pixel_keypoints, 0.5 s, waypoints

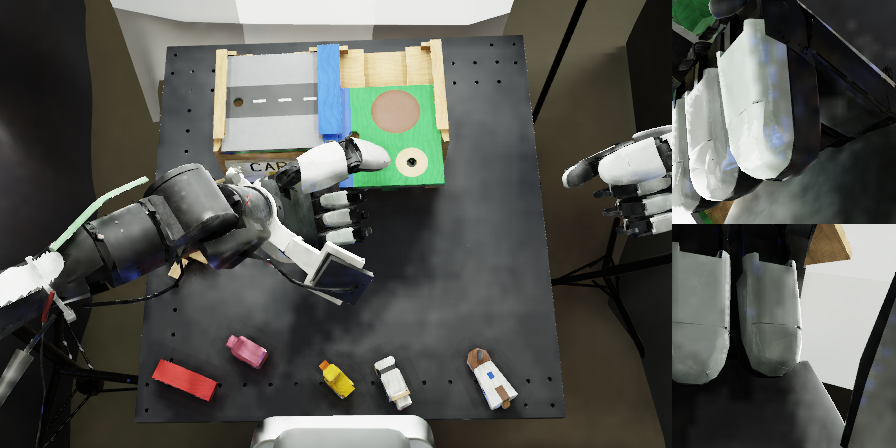R 236 -45 681, -91 -33 -27, 31 -9 -95, 34, tips 39 102 68, 41 43 74, 22 74 4, 36 74 -10, 49 73 -28. L 44 -59 785, 77 -60 21, 3 37 93, 27, tips 25 -98 84, 24 -43 85, 23 -73 23, 39 -70 12, 57 -68 2. Camera 839, -5 -35 -94

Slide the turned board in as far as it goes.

R853491500735434504777419495t500499500i500501500 L472584447550483471546438468t500500500i500500500
